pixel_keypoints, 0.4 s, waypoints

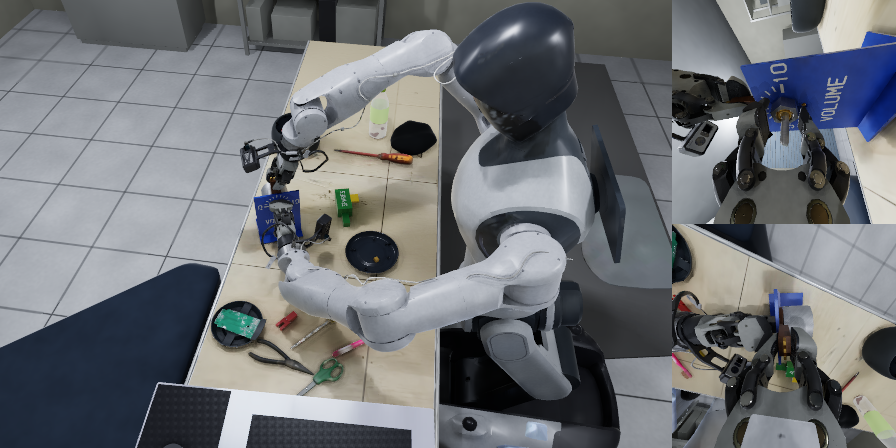R -160 -104 1315, -39 63 67, -24 -77 59, 15. L -156 -40 1343, -28 -75 60, -15 65 74, 37. Camera 1122, 1 -65 -76

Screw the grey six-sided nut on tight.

R455393500442446503440439496 L454529501443490505445464497
